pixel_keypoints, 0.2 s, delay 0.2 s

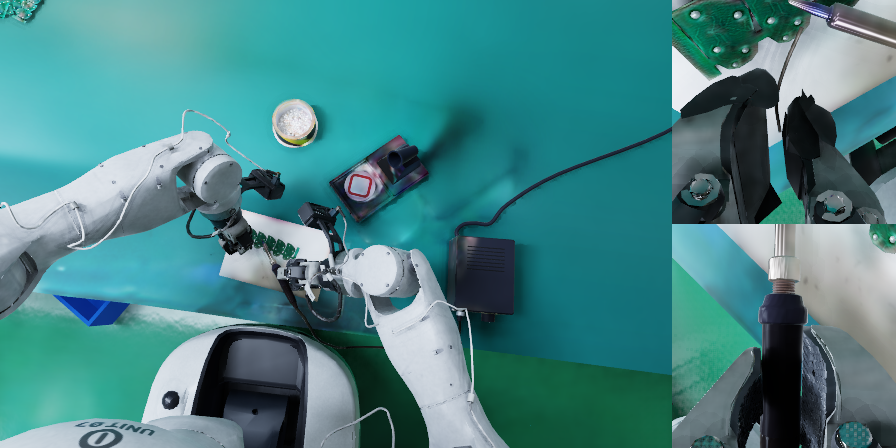R -98 94 885, -77 6 64, 64 14 76, 14. L -183 46 917, 8 54 84, 72 55 -42, 2. Camera 945, 0 -17 -99

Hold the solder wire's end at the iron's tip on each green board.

R496576503445574508453575496 L390483502409537504404530501
